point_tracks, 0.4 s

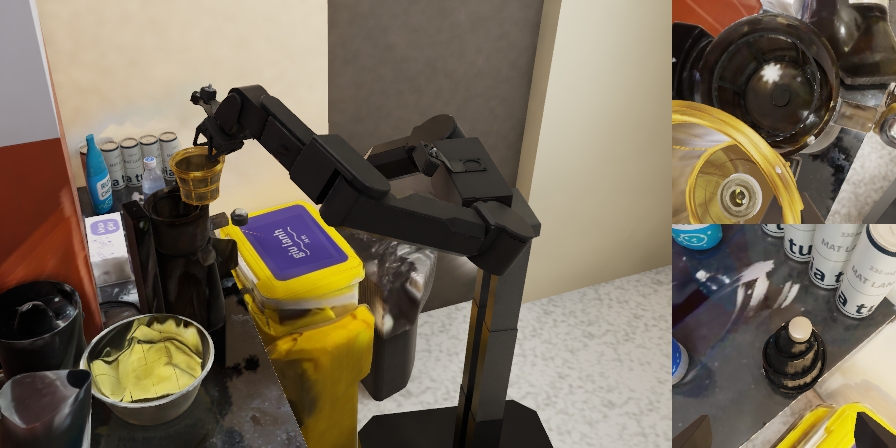R -378 -241 2201, -67 46 58, 30 -55 78, 62. L -257 -144 1637, -50 57 66, 67 -23 70, 6. Base. Camera 1262, 0 -83 -56
0: (226.9, 115.5, 2.132)
1: (195.3, 145.3, 2.170)
2: (208.0, 131.9, 2.233)
10: (237.1, 117.5, 1.558)
11: (218.3, 154.1, 1.647)
12: (208.6, 156.2, 1.628)
base: (0.000, 0.000, 0.000)

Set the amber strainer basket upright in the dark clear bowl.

0: (226.7, 115.5, 2.132)
1: (194.9, 144.9, 2.170)
2: (207.6, 131.7, 2.234)
10: (235.6, 115.3, 1.564)
11: (215.5, 152.2, 1.650)
12: (208.0, 153.7, 1.635)
